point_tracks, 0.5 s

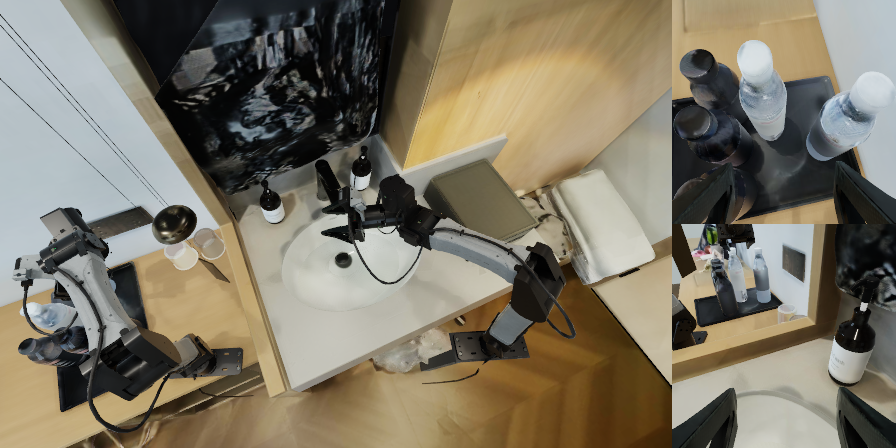R -22 -6 809, -97 10 20, 0 -88 47, 60. L -622 142 760, -70 48 54, -27 -87 42, 59. Camera 889, 0 -46 -89
0: (375.7, 216.3, 0.785)
1: (327.0, 236.1, 0.790)
2: (327.4, 207.6, 0.827)
10: (82.8, 264.1, 0.696)
11: (69.6, 269.5, 0.777)
12: (67.0, 301.8, 0.744)

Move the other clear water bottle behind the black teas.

0: (375.7, 216.2, 0.785)
1: (327.0, 236.1, 0.790)
2: (327.4, 207.7, 0.827)
10: (66.6, 248.6, 0.695)
11: (64.4, 248.1, 0.790)
12: (51.3, 280.2, 0.752)
